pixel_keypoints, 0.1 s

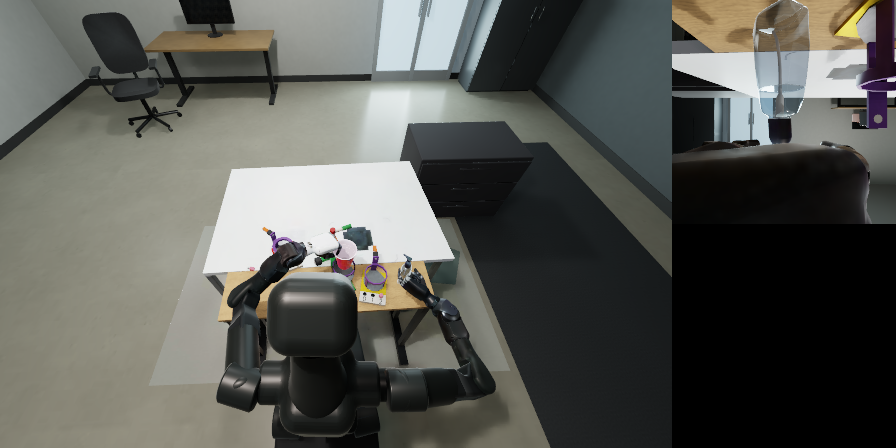R 310 198 1127, 1 -51 86, -100 0 1, 57, tips -55 85 167, -60 158 180, -50 91 113, -69 94 108, -86 95 101. L 1 124 1057, 25 51 82, 86 -50 5, 4, tips -4 123 149, -3 154 158, 16 107 102, 27 112 103, 43 113 105. Camera 1141, 0 -63 -78

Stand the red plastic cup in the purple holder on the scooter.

R579600500582569500561569500t500500500i500499500 L492527506501546505499548506t500500500i500501500
